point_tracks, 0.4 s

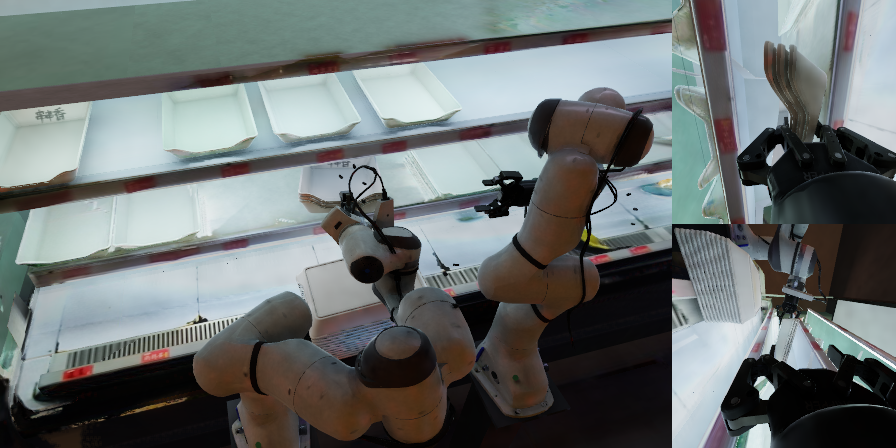R 396 -76 1312, -99 7 -14, 4 -74 -67, 88. L 23 -57 1307, -13 -46 88, 7 88 47, 45. Camera 1135, 0 -74 -67
0: (519.3, 193.7, 1.329)
1: (474.2, 211.3, 1.349)
2: (483.7, 180.9, 1.276)
10: (351.2, 223.3, 1.202)
11: (345.1, 213.7, 1.323)
12: (343.7, 192.5, 1.292)

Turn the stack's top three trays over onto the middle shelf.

0: (521.3, 197.7, 1.329)
1: (476.9, 216.5, 1.348)
2: (485.5, 185.9, 1.277)
10: (359.6, 213.0, 1.183)
11: (344.6, 196.0, 1.288)
12: (344.0, 188.1, 1.275)
